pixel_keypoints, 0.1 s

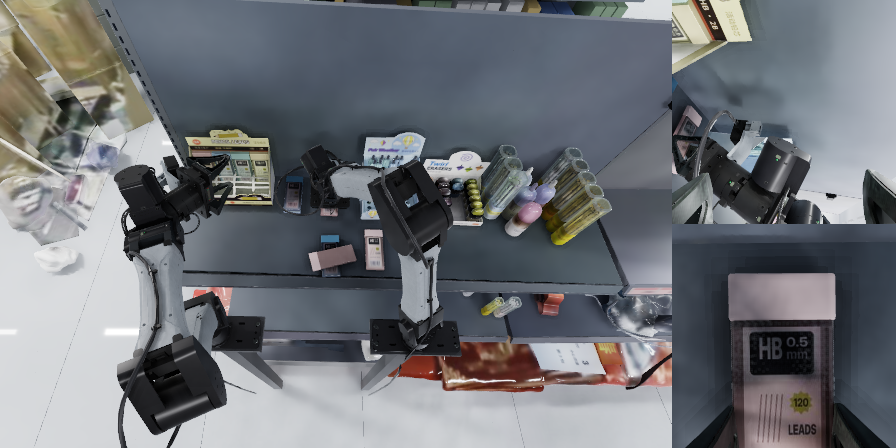R -18 -69 991, -4 8 100, 100 3 3, 47. L -238 -108 745, 55 -58 60, 14 -64 -75, 75. Camera 844, 3 -50 -87

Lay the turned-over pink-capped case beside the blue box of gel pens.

R495453500483463500503465500 L344471500387397497392450503
